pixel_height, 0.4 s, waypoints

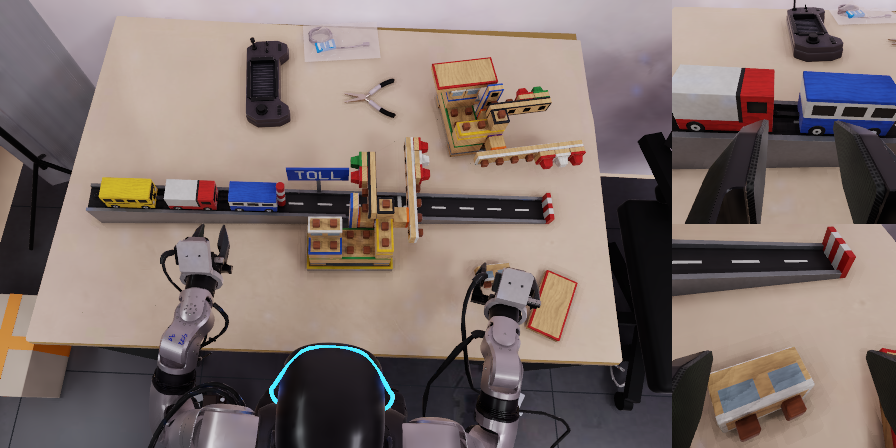R 325 915 236, 30 45 84, 95 -11 -28, 81. L -224 841 296, 3 26 97, 100 0 -3, 35. Camera 985, 0 94 34, 100 0 0

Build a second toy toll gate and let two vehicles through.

R502283051494456515501 L213230144500500500501
